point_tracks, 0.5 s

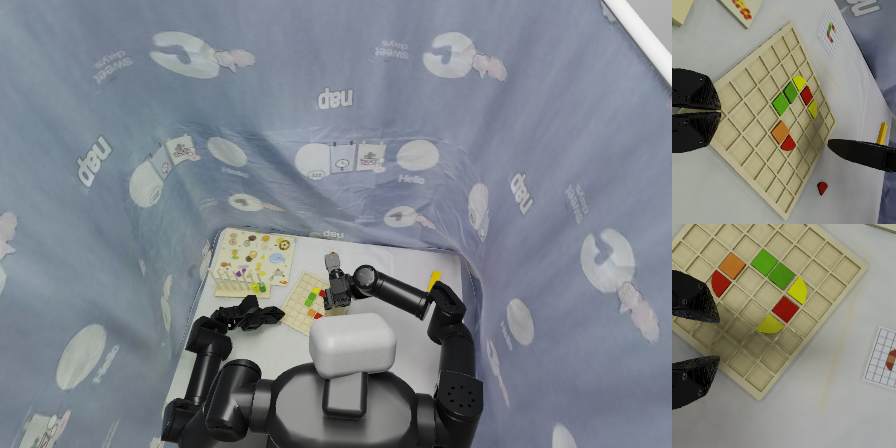R 2 300 1439, -3 42 91, 98 -17 11, 33. L -200 335 1462, 74 8 67, 35 81 -48, 0. Camera 1438, 1 -52 -85
0: (337.6, 297.8, 1.330)
1: (329.3, 307.6, 1.436)
2: (343.7, 304.8, 1.442)
10: (253.5, 316.9, 1.381)
11: (282.7, 316.9, 1.457)
12: (281.2, 311.9, 1.467)

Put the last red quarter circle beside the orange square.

0: (342.5, 307.3, 1.317)
1: (334.1, 314.4, 1.427)
2: (350.2, 317.2, 1.422)
10: (253.3, 317.7, 1.384)
11: (282.2, 317.8, 1.460)
12: (280.7, 312.9, 1.470)
